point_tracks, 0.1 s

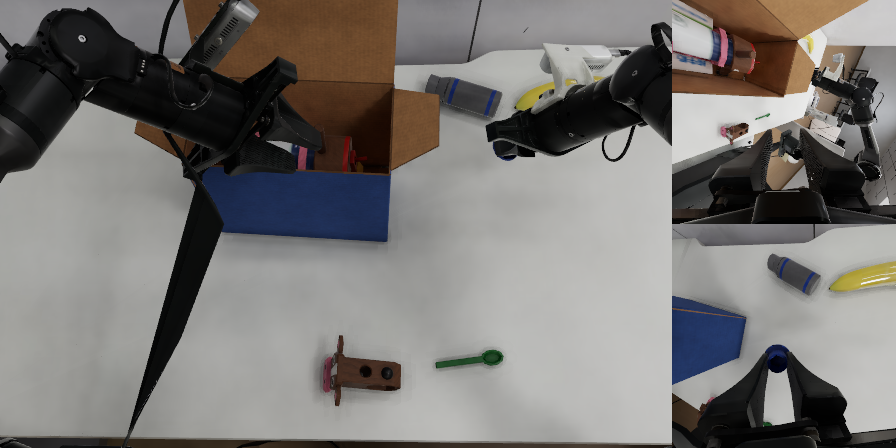R 225 -102 821, -36 14 92, 93 -7 37, 23. L -39 -74 635, 76 26 59, 63 -49 -60, 35. Camera 851, -5 -40 -92
0: (579.4, 116.6, 0.710)
1: (498.8, 144.3, 0.813)
2: (526.4, 143.5, 0.829)
10: (186.6, 103.6, 0.564)
11: (313.4, 132.4, 0.618)
12: (280.1, 163.7, 0.651)

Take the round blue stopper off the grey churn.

0: (592.2, 131.9, 0.674)
1: (498.3, 150.4, 0.770)
2: (521.3, 155.1, 0.788)
10: (205.3, 109.9, 0.564)
11: (336.3, 134.8, 0.605)
12: (306.1, 175.9, 0.636)
